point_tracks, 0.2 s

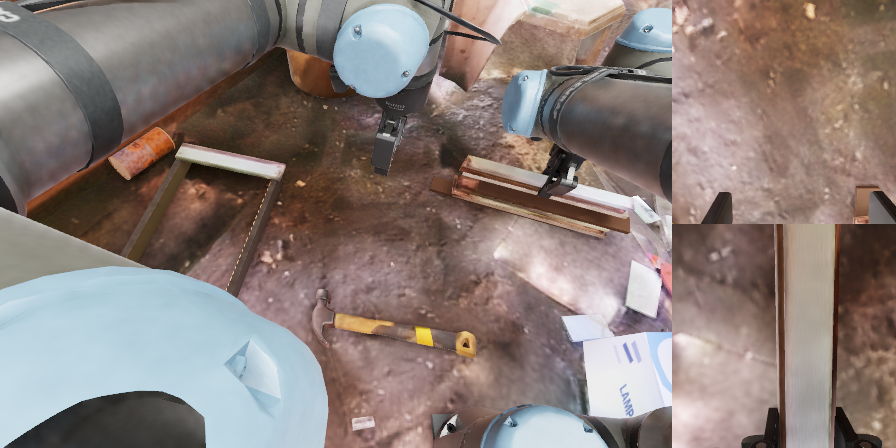R 395 -74 755, -2 51 86, 32 -81 49, 36. L 85 -116 651, -2 51 86, 32 -81 49, 88. Camera 701, 2 -51 -86
0: (581.1, 140.6, 0.652)
1: (545.4, 196.2, 0.741)
2: (547.3, 173.6, 0.769)
10: (400.3, 93.9, 0.548)
11: (396.6, 129.5, 0.678)
12: (379.5, 177.4, 0.625)

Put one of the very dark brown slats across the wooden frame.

0: (600.0, 133.7, 0.606)
1: (559.7, 191.2, 0.699)
2: (560.9, 171.9, 0.721)
10: (417.1, 95.2, 0.554)
11: (410.3, 130.3, 0.683)
12: (394.4, 177.8, 0.630)
